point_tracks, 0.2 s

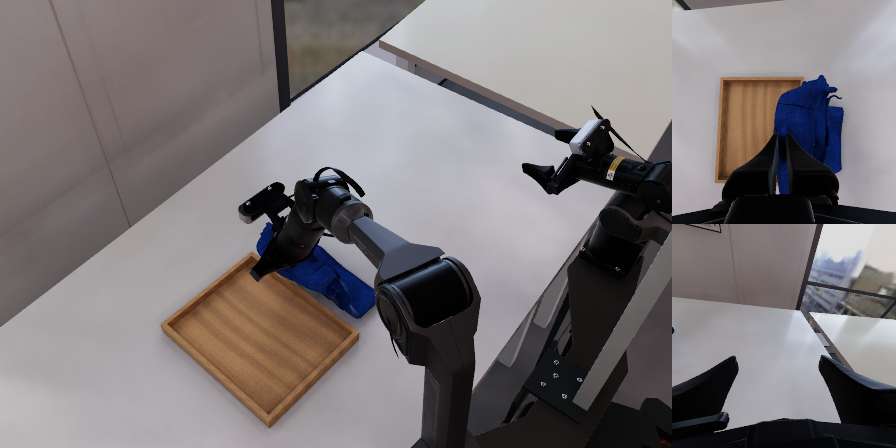R 388 -133 1250, -67 -32 67, 68 -63 38, 99. L -89 61 1102, -32 46 83, 65 -53 55, 9. Camera 1018, 0 -66 -75
0: (604.8, 169.7, 1.170)
1: (526.0, 171.4, 1.227)
2: (561.8, 133.9, 1.272)
10: (302.5, 228.0, 1.003)
11: (287.9, 256.1, 1.110)
12: (275.6, 266.2, 1.094)

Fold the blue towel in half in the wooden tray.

10: (293.2, 225.6, 0.970)
11: (268.8, 257.1, 1.069)
12: (260.1, 263.5, 1.057)
